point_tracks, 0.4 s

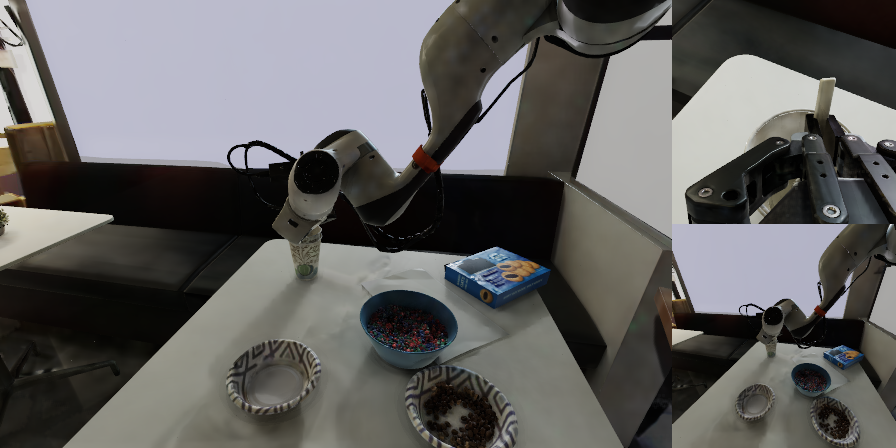R -74 -2 828, -13 22 97, 98 -11 16, 10. Camera 466, -2 -92 -39
0: (309.6, 211.0, 0.712)
1: (301.2, 224.0, 0.825)
2: (312.9, 222.7, 0.830)

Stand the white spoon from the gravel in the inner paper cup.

0: (305.8, 213.2, 0.719)
1: (293.9, 224.3, 0.831)
2: (311.2, 222.5, 0.839)
